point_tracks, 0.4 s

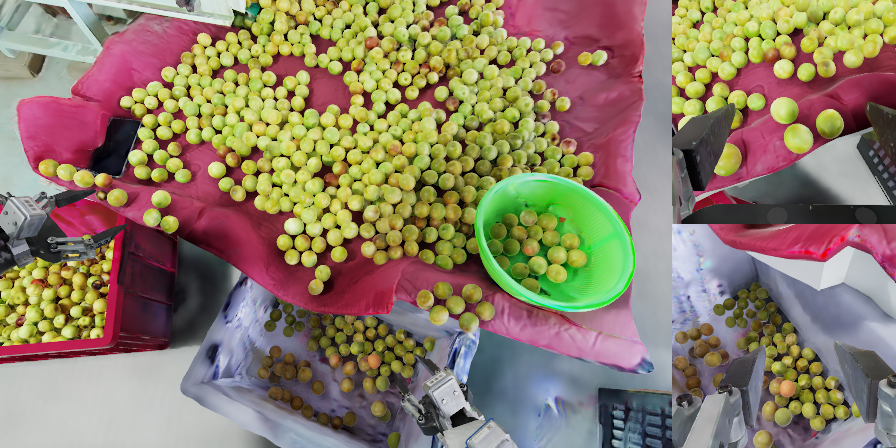R 123 245 655, -37 -28 89, 83 -52 18, 47. L -380 -25 637, 54 -42 73, 72 68 -14, 83. Camera 1091, -1 -34 -94
0: (452.2, 417.9, 0.549)
1: (391.8, 378.5, 0.649)
2: (423.1, 355.5, 0.662)
10: (26.2, 241.2, 0.549)
11: (127.6, 230.0, 0.629)
12: (88.5, 188.2, 0.644)

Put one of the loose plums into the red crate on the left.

0: (452.2, 417.8, 0.549)
1: (391.7, 378.5, 0.649)
2: (423.0, 355.4, 0.662)
10: (4.2, 215.6, 0.565)
11: (102.5, 217.9, 0.656)
12: (76.0, 179.4, 0.669)
